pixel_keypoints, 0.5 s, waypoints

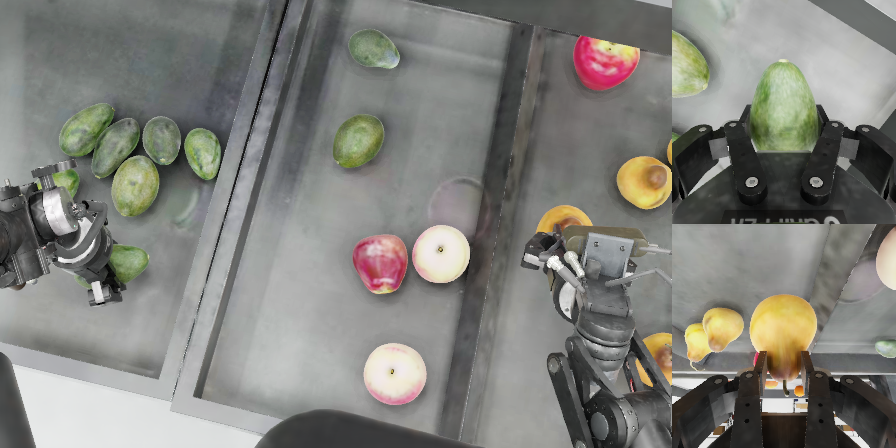R 302 16 1181, 12 -41 90, -98 -18 5, 34. L -307 60 1268, 8 26 96, 24 93 -27, 58. Camera 1297, 0 -29 -96

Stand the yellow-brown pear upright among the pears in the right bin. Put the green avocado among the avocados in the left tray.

R735596549742539545707529544 L255545523288611521279539520
